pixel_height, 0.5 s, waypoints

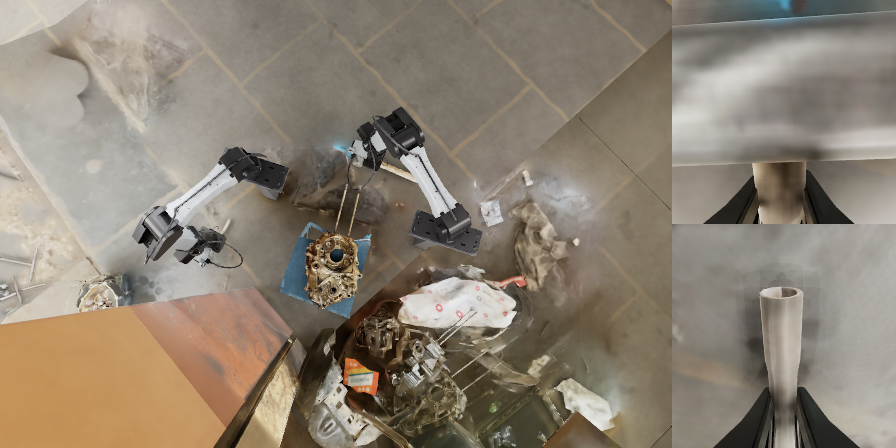R -465 1517 126, 4 100 7, -90 0 44, 15. L 149 1517 445, 1 100 5, 39 -5 92, 22. Camera 1542, 0 99 12, 100 0 0

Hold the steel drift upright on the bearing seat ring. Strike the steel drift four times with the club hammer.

R220238016502501499485 L374166020492500502478
